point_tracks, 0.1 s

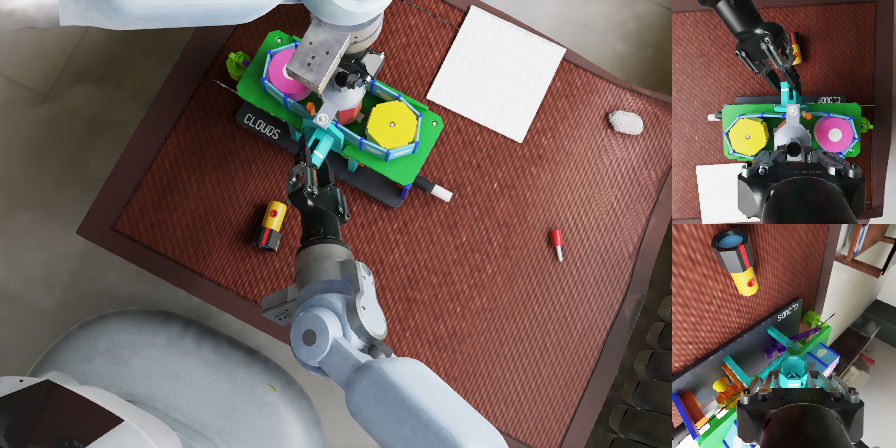R -33 -100 1021, -9 -78 62, -62 -44 -65, 37. L 9 -184 948, -1 14 99, -86 -51 7, 20. Camera 1118, 0 -15 -99
0: (319.3, 218.6, 0.947)
1: (325.3, 162.0, 1.040)
2: (299.0, 141.1, 1.003)
10: (344.5, 45.5, 0.829)
11: (329.6, 73.4, 0.949)
12: (356.2, 88.6, 0.947)

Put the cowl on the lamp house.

0: (319.3, 218.6, 0.947)
1: (317.0, 155.3, 1.028)
2: (307.7, 148.0, 1.015)
10: (343.9, 46.3, 0.832)
11: (336.2, 78.7, 0.952)
12: (349.6, 86.2, 0.950)
